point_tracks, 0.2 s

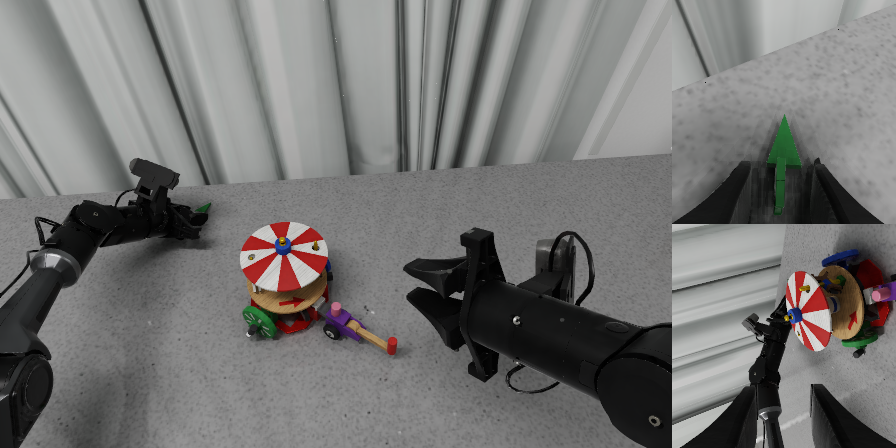R 85 58 477, -60 -22 77, 15 91 38, 27. L -260 -16 865, 40 -10 91, 87 33 -35, 29. Camera 654, 0 -66 -75
0: (532.6, 329.1, 0.385)
1: (419.8, 261.7, 0.468)
2: (423.7, 302.3, 0.486)
10: (140.6, 221.0, 0.756)
11: (202.6, 219.6, 0.857)
12: (181.6, 210.7, 0.874)

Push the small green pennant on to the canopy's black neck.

0: (532.7, 329.1, 0.385)
1: (419.8, 261.5, 0.468)
2: (423.7, 302.3, 0.486)
10: (140.7, 221.2, 0.757)
11: (196.2, 216.8, 0.863)
12: (187.7, 213.1, 0.869)
